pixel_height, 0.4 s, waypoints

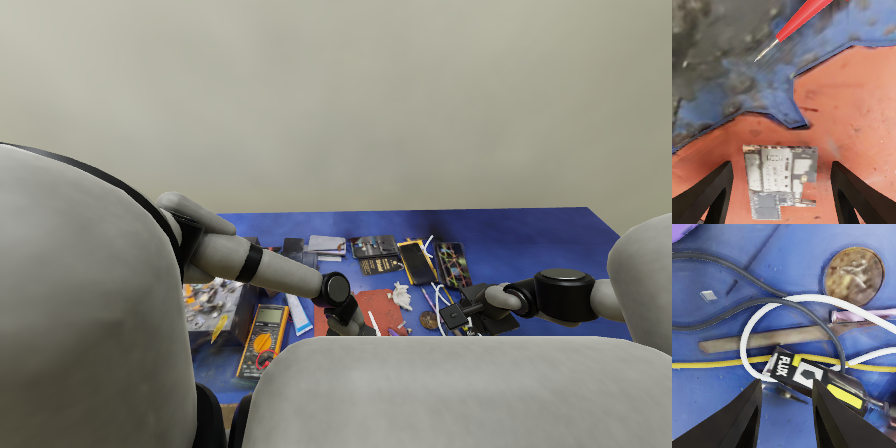R 322 556 204, 0 100 -1, -26 1 97, 30. L 33 643 183, 0 100 0, -87 0 50, 60. Base. Camera 659, 0 72 69, 100 1 0

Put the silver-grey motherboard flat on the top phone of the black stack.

R471323102 L350344014500500500499 B500500500
